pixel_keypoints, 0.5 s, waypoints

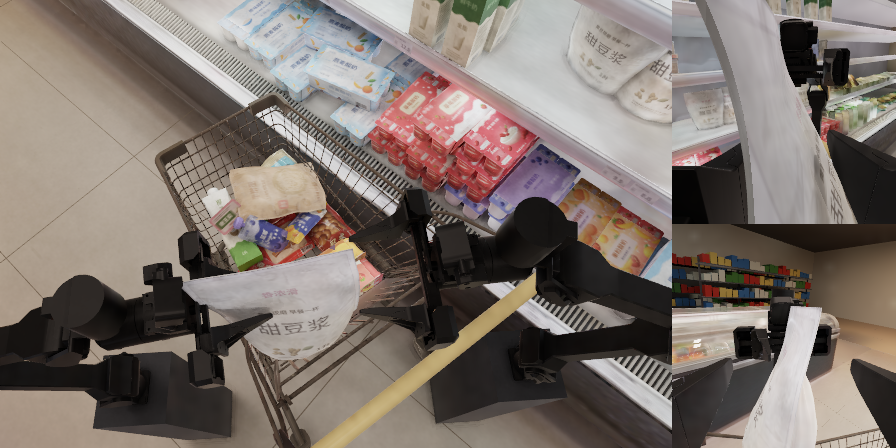R 33 58 565, -99 10 -10, -13 -92 38, 85. L -94 90 598, 98 -19 4, 19 92 -35, 39. Camera 1206, 0 -44 -90

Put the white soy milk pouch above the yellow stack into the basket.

R630557506541642509525511512 L330637500426620512424597489
